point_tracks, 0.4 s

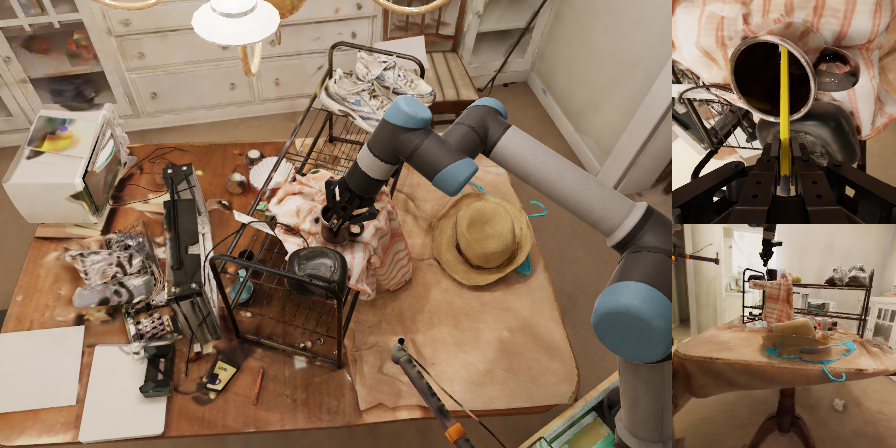R 1 -7 1061, -45 66 59, 81 59 -4, 7. Camera 1280, 0 -60 -80
0: (364.3, 180.0, 0.989)
1: (331.4, 217.0, 1.061)
2: (341.7, 224.6, 1.060)

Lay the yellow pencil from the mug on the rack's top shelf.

0: (364.9, 176.0, 0.976)
1: (332.8, 214.8, 1.048)
2: (340.6, 220.4, 1.047)
